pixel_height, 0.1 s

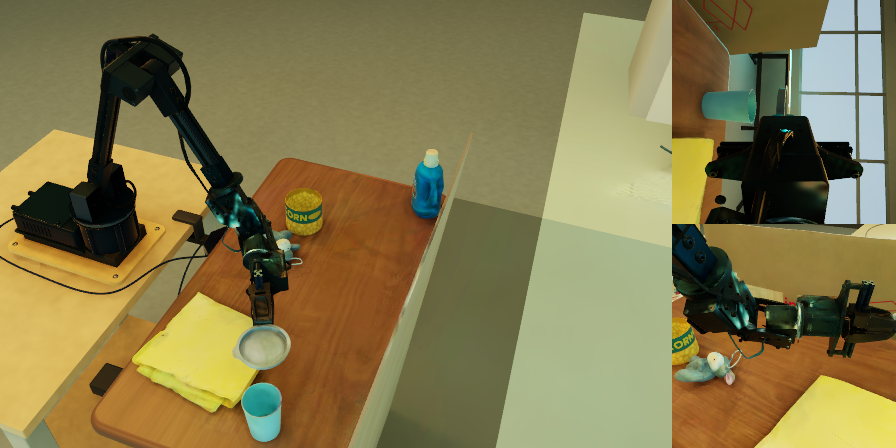R -90 615 510, 16 7 -98, 1 -100 -7, 2. Camera 730, 0 67 74, 100 0 0

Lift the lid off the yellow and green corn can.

R262340106501504501498
